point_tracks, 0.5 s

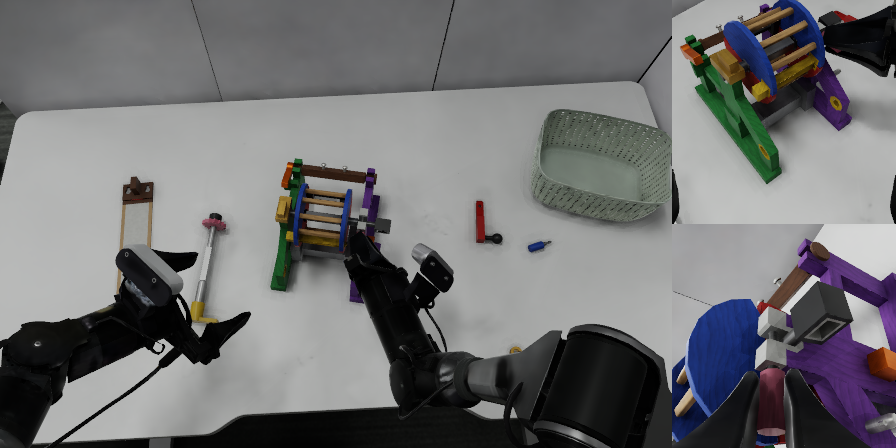R 38 28 798, -29 -72 63, 52 43 74, 11. L -152 81 695, 61 -24 76, 68 65 -34, 99. Camera 861, -2 -43 -90
0: (392.8, 313.1, 0.722)
1: (357.2, 239.4, 0.787)
2: (367.7, 248.3, 0.809)
10: (126.7, 325.9, 0.604)
11: (243.1, 323.9, 0.675)
12: (184.9, 257.0, 0.715)

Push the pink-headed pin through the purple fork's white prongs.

0: (392.2, 308.1, 0.725)
1: (359.5, 236.3, 0.793)
2: (366.1, 242.3, 0.808)
10: (126.7, 326.0, 0.605)
11: (243.3, 324.3, 0.675)
12: (184.9, 257.0, 0.716)
